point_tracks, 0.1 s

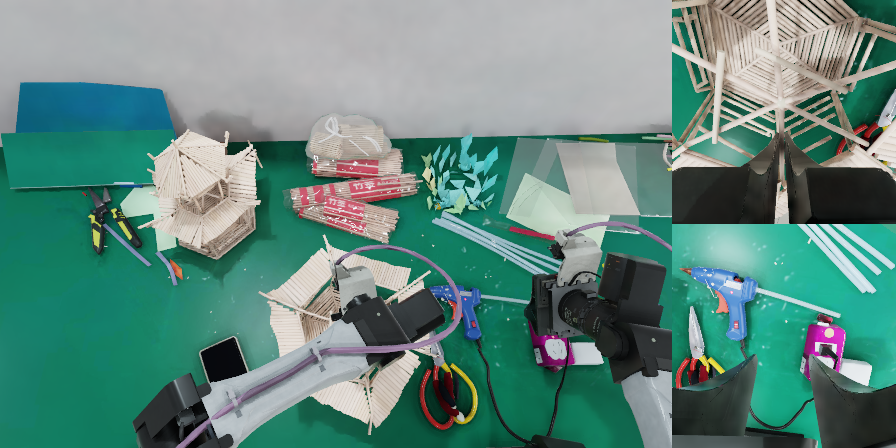R 361 148 754, -11 -16 98, 99 -13 9, 50. L 42 223 758, -11 15 98, 97 -22 14, 4. Camera 889, 1 -44 -90
0: (589.5, 337.0, 0.636)
1: (523.5, 311.6, 0.751)
2: (561.6, 305.6, 0.757)
10: (373.3, 362.0, 0.640)
11: (366.6, 349.1, 0.760)
12: (353.3, 352.7, 0.756)

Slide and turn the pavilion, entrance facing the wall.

0: (589.4, 337.1, 0.636)
1: (523.4, 311.6, 0.751)
2: (561.6, 305.6, 0.757)
10: (378.2, 367.5, 0.641)
11: (368.4, 355.5, 0.760)
12: (357.7, 359.4, 0.756)
